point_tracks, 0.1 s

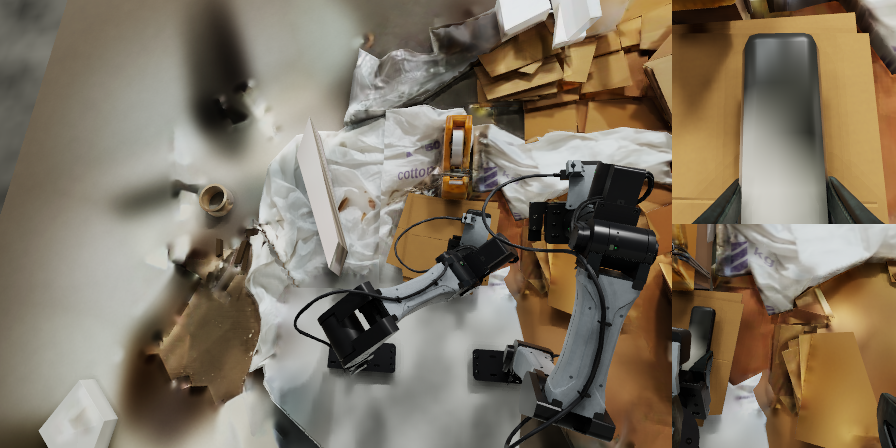R 411 -15 756, 23 -18 96, 97 0 -23, 98. L 327 43 1023, 31 -33 89, 95 14 -28, 40. Camera 1122, -23 -30 -93
0: (588.7, 228.5, 0.641)
1: (530.0, 215.8, 0.770)
2: (602.6, 215.3, 0.742)
10: (469.5, 262.4, 0.917)
11: (483.9, 243.7, 1.015)
12: (458.3, 240.0, 1.032)

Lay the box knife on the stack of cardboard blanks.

0: (588.7, 228.5, 0.641)
1: (530.0, 215.6, 0.769)
2: (602.6, 215.2, 0.742)
10: (470.3, 263.0, 0.925)
11: (490.1, 246.4, 1.021)
12: (452.6, 240.5, 1.045)
